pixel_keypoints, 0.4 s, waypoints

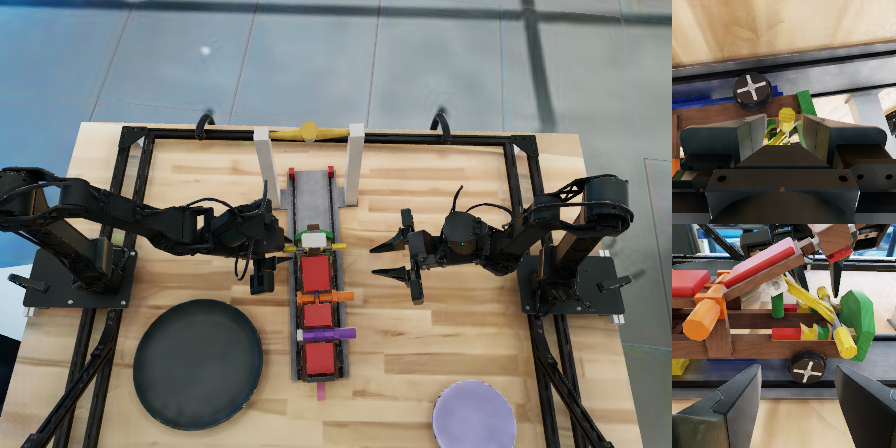R 81 75 1002, -97 15 19, -6 -91 40, 39. L -101 54 1030, 69 14 71, -6 -96 26, 31. Camera 1037, 2 -40 -92

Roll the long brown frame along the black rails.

R600557491541587492538549490 L399529493447518494448559493
